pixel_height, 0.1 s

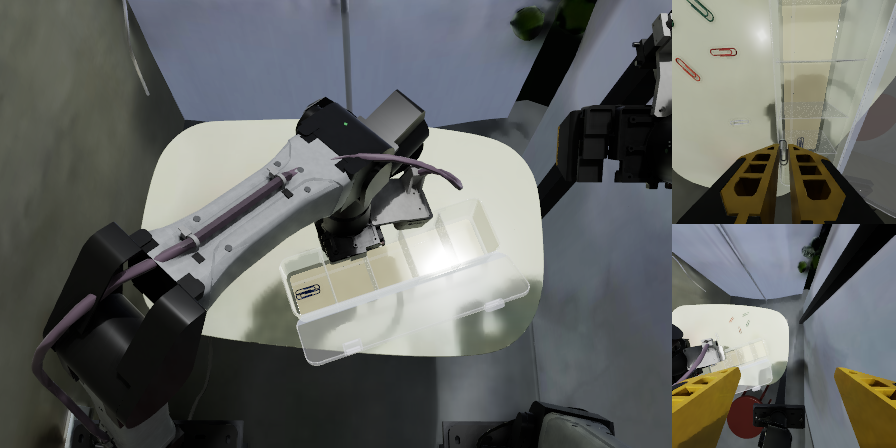R 267 552 269, -2 88 47, 100 2 0, 94. L 2 771 251, 0 100 -2, 31 -2 -95, 7. Camera 853, -1 94 33, 100 1 0

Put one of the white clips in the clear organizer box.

R632144302500500500500 L346250093503498502493
